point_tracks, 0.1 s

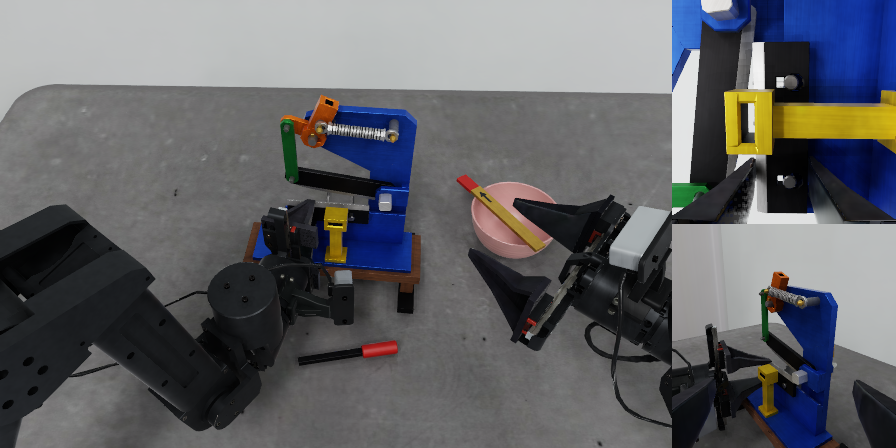R 154 8 541, -76 -49 43, 65 -56 52, 80. L -34 -10 696, 29 -71 64, 2 67 74, 30. Camera 618, 0 -67 -74
0: (628.9, 303.4, 0.488)
1: (474.1, 264.6, 0.515)
2: (528.2, 204.1, 0.566)
10: (271.7, 295.6, 0.620)
11: (309.0, 229.7, 0.715)
12: (306.8, 201.4, 0.678)

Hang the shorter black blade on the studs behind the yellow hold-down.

0: (628.9, 303.6, 0.488)
1: (474.0, 264.8, 0.514)
2: (528.5, 204.0, 0.566)
10: (272.4, 299.3, 0.623)
11: (308.5, 225.9, 0.708)
12: (307.7, 214.3, 0.693)
